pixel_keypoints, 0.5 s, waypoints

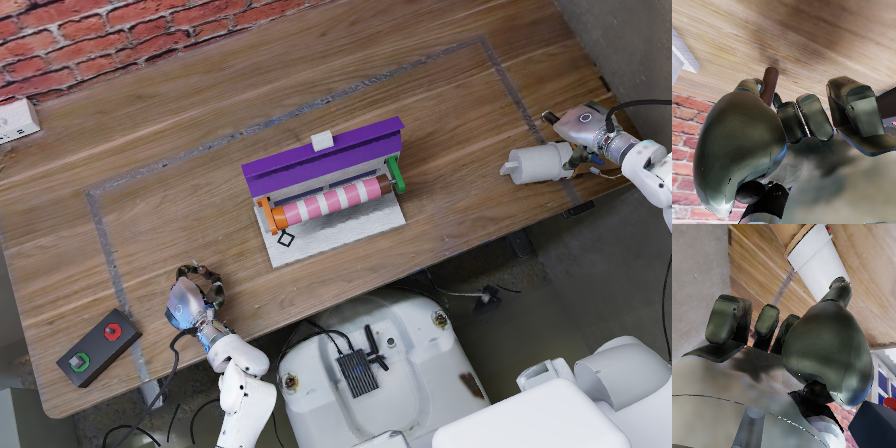R 464 -164 1270, -17 21 96, 34 93 -15, 91, tips 32 -111 244, 31 -221 244, 32 -140 150, 53 -143 142, 67 -149 120. L -282 105 1333, 13 -45 88, -98 -18 6, 18, tips -4 152 235, -5 181 234, 4 149 142, 22 153 132, 41 163 118. Camera 1357, 0 -30 -95

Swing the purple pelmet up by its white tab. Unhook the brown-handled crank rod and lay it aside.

R761326588739346587759408558i500500500 L351619500366571500375574500t500500500
